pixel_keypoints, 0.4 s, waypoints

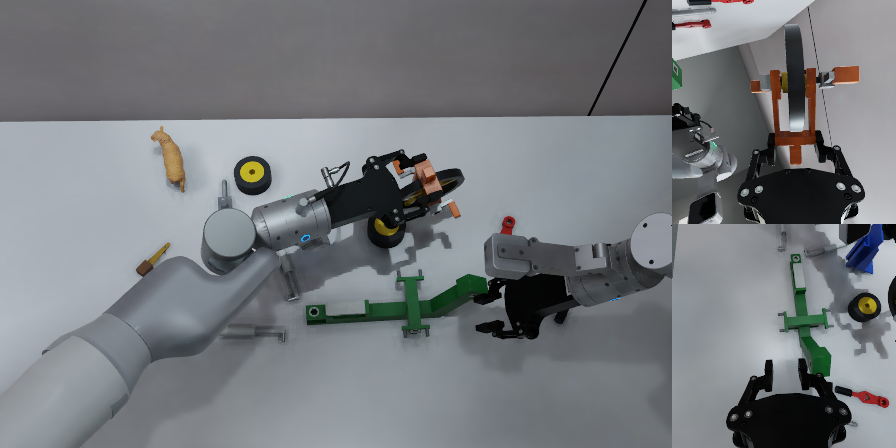R 191 111 983, -63 33 70, -1 -91 42, 30. L 106 -55 983, 91 -29 30, -37 -90 23, 44. Camera 1052, 0 -44 -90

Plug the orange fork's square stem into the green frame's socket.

R697608480641678501626617491 L498476500581424495587445505
